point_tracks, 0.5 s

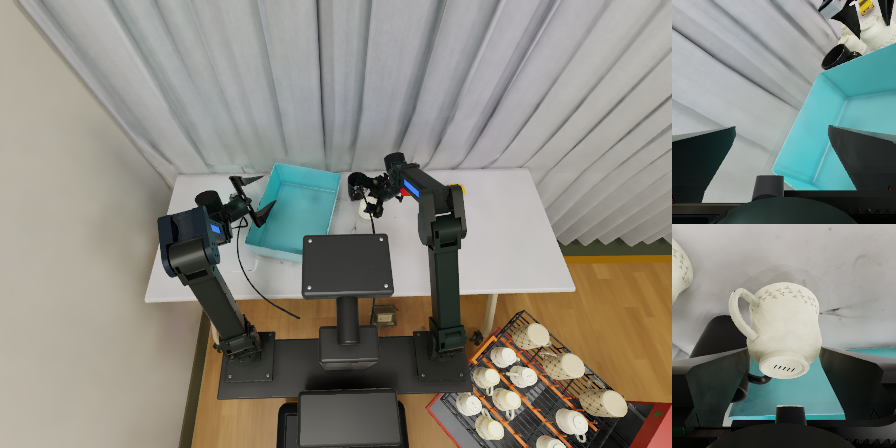R 113 -72 1069, -47 29 83, -29 84 -46, 63. L -210 -103 946, 71 -53 46, 34 83 44, 84. Camera 993, 0 -47 -88
0: (389.4, 189.9, 0.969)
1: (371.2, 193.7, 1.088)
2: (365.5, 213.1, 1.050)
10: (234.1, 210.6, 0.890)
11: (274.9, 205.0, 0.969)
12: (260.1, 175.3, 0.923)

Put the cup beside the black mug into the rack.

0: (389.7, 188.6, 0.964)
1: (369.6, 197.0, 1.073)
2: (366.7, 207.0, 1.054)
10: (234.1, 210.5, 0.890)
11: (274.9, 205.0, 0.969)
12: (260.1, 175.1, 0.923)
